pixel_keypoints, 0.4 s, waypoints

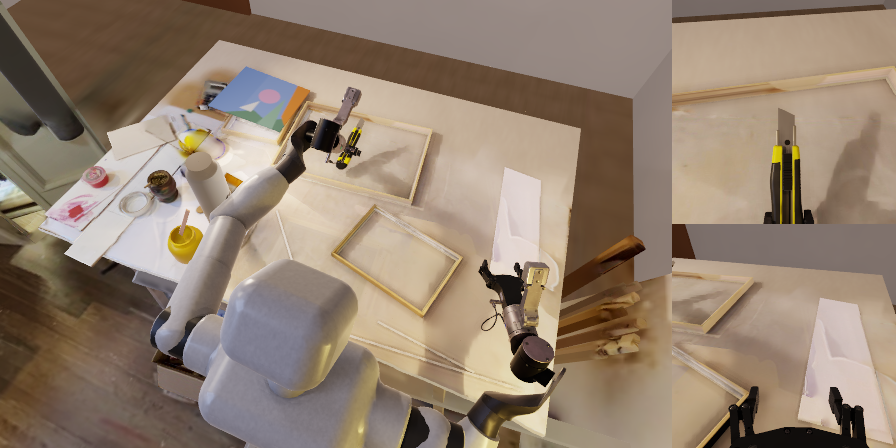R 410 107 969, 9 -64 76, 99 9 -5, 71. L 40 -239 1258, 27 -6 96, 90 36 -24, 33. Camera 985, -1 -54 -84

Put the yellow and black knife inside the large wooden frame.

L503390521519399520507394518
